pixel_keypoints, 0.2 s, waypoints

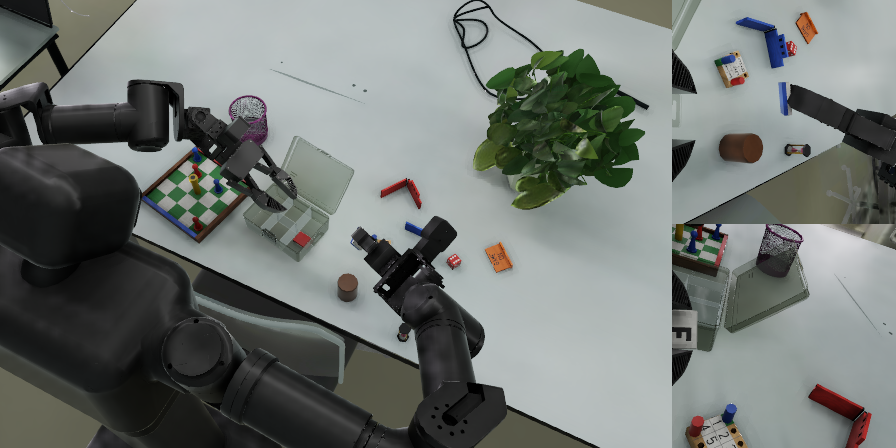R 57 30 1265, -35 -37 86, 65 57 51, 27. L -101 -46 1288, 73 65 21, -56 75 -35, 31. Camera 1236, 0 -51 -86

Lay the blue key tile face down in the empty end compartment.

R543554502511504498521520496 L400407505440474498453449497
